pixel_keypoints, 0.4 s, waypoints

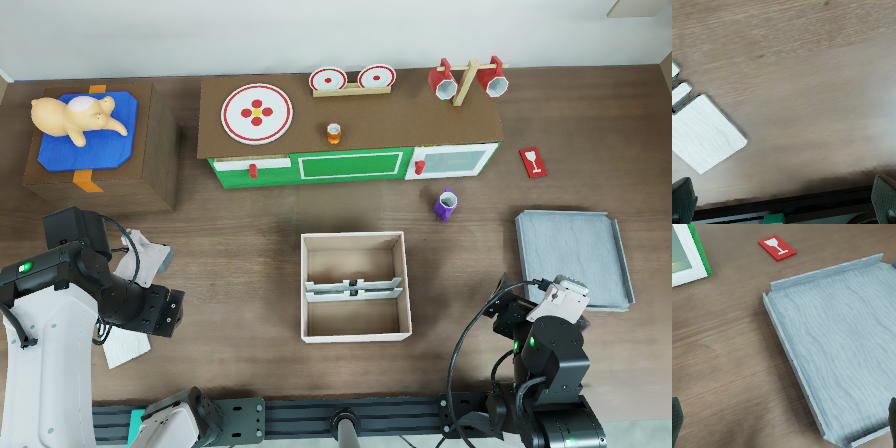R 328 114 676, 33 -57 75, 92 38 -11, 94. L -296 142 644, -1 36 93, 99 16 -5, 85. Camera 791, 0 -35 -94

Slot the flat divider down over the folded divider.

R697688500 L217639553297639557232672530
